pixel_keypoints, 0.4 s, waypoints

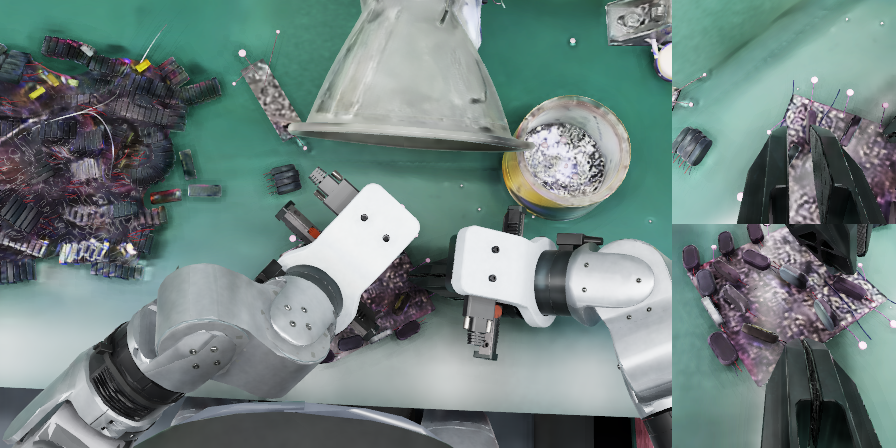R 70 45 704, -81 -1 58, 14 -97 19, 0. L 22 6 691, 34 -40 85, 74 67 1, 11. Camera 711, 0 -20 -98

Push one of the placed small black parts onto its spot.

R720598505578607504581571505 L481623495549534495525500495
